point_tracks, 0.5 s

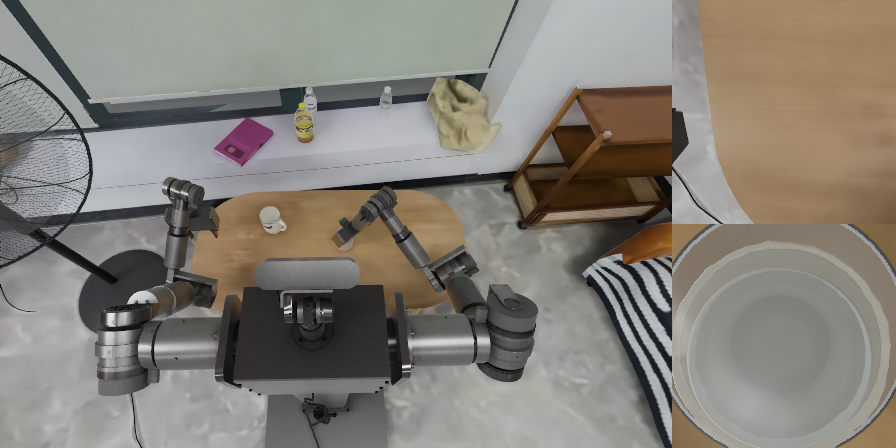R 39 46 1318, -20 27 94, 76 -56 32, 80. L -477 40 1276, -1 49 87, 100 -4 3, 80. Camera 1227, 0 -50 -86
0: (354.5, 227.8, 1.205)
1: (336.3, 244.0, 1.302)
2: (356.6, 228.7, 1.334)
10: (192.4, 218.4, 1.171)
11: (217.8, 234.7, 1.277)
12: (189.8, 235.7, 1.274)

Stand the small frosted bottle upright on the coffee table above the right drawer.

0: (361.2, 218.1, 1.116)
1: (341.0, 236.1, 1.213)
2: (362.5, 220.0, 1.245)
10: (192.5, 218.4, 1.171)
11: (217.8, 234.7, 1.277)
12: (189.8, 235.7, 1.274)
